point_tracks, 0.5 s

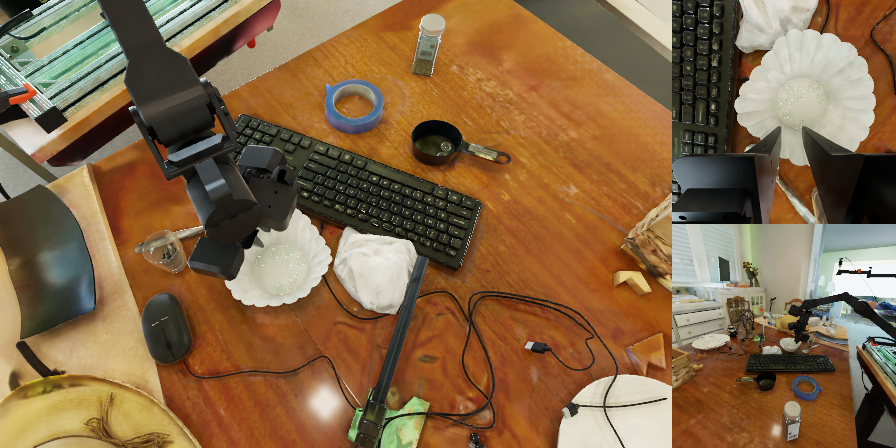R -108 15 613, 23 50 84, -30 85 -43, 22. Camera 621, -1 -45 -89
0: (222.4, 186.7, 0.513)
1: (265.9, 222.3, 0.622)
2: (254.8, 247.7, 0.605)

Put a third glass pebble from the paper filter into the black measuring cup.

0: (234.2, 200.2, 0.538)
1: (273.4, 232.1, 0.647)
2: (263.4, 256.3, 0.630)
